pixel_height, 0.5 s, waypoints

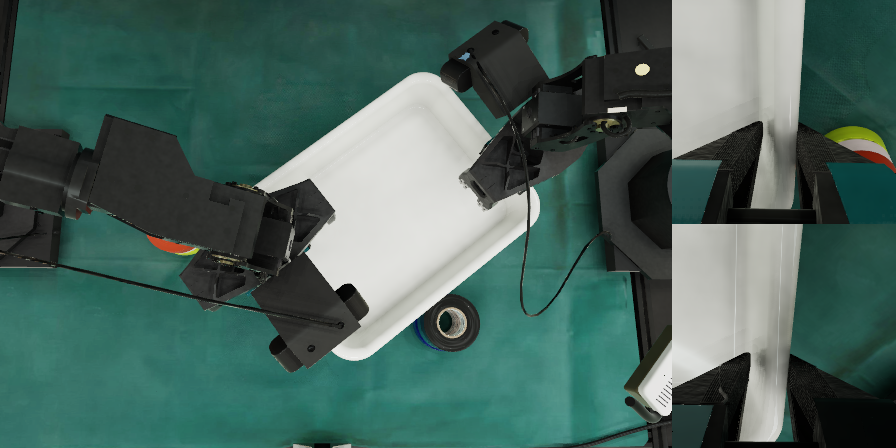R 216 559 156, 0 100 -1, 79 0 61, 17. L -56 555 58, 2 100 1, -79 2 -61, 15. Camera 676, 3 99 16, 100 -3 0

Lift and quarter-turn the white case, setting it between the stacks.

R392139097501427500483 L252347095498427501485
